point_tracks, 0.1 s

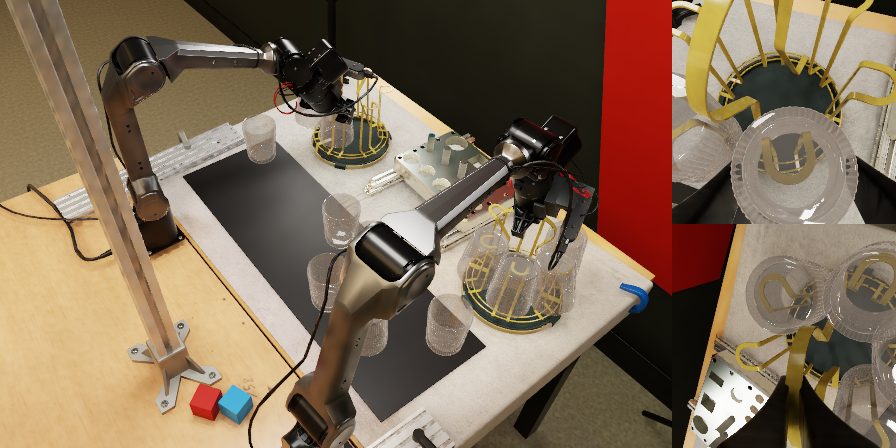R 346 -14 1041, 30 42 85, -45 85 -26, 4. L -2 -247 1335, 32 21 92, 84 40 -38, 70. Camera 969, 0 -68 -74
0: (533.0, 182.7, 0.939)
1: (537.0, 210.1, 1.045)
2: (531.9, 221.9, 1.038)
10: (316.0, 91.2, 1.225)
11: (351.9, 119.9, 1.318)
12: (318.4, 106.8, 1.352)

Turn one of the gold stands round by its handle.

0: (532.7, 182.1, 0.939)
1: (536.0, 210.3, 1.044)
2: (534.0, 220.5, 1.038)
10: (316.2, 92.6, 1.227)
11: (355.0, 122.2, 1.318)
12: (316.2, 106.5, 1.358)
